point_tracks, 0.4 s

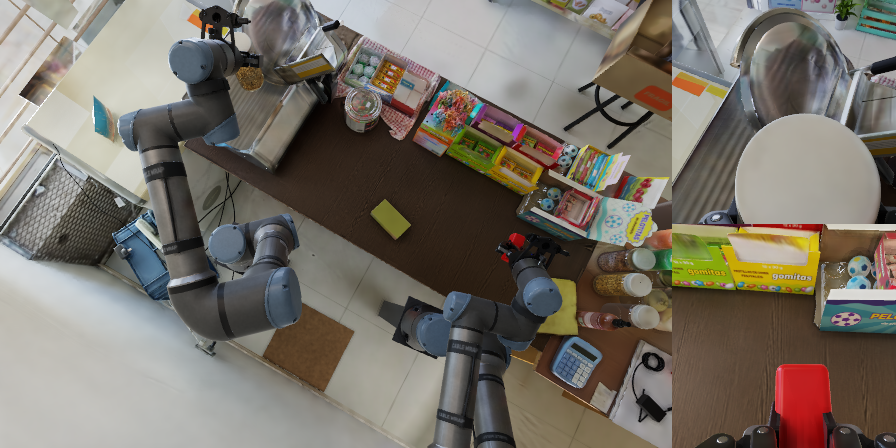R 530 65 1119, 22 -33 92, 90 43 -7, 27. L -240 -424 958, 8 -42 90, 99 13 -3, 71. Camera 1330, 0 -16 -99
0: (523.6, 263.1, 1.009)
1: (506.7, 242.5, 1.121)
2: (521.6, 249.3, 1.118)
10: (225.4, 58.4, 0.850)
11: (259.3, 59.6, 0.957)
12: (224.1, 55.3, 0.960)

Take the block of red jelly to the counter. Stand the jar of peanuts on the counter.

0: (481.9, 225.4, 1.055)
1: (473.2, 210.6, 1.166)
2: (479.3, 213.1, 1.164)
10: (286.0, 103.3, 0.912)
11: (310.2, 102.5, 1.017)
12: (293.2, 95.6, 1.021)
